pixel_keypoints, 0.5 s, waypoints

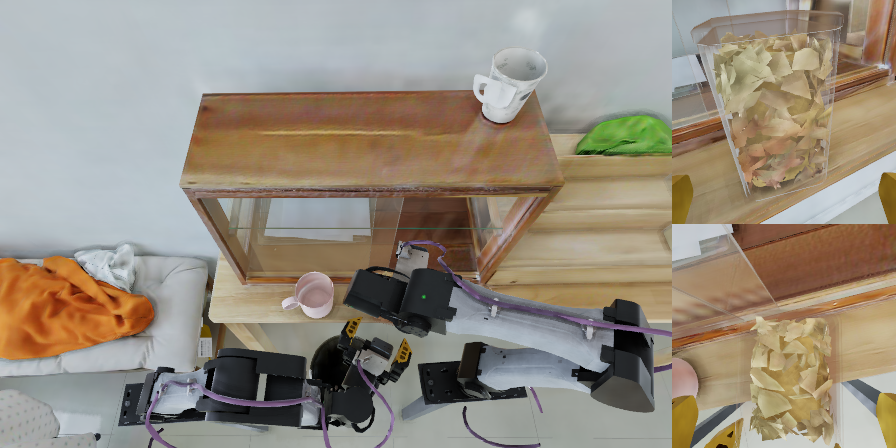R 117 131 779, 4 -3 100, 97 23 -3, 89. L 95 230 839, 45 -75 49, 89 42 -18, 92. Camera 889, -3 -49 -87

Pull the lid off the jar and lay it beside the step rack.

R566622500533590500583609500 L522740509571679507521641508
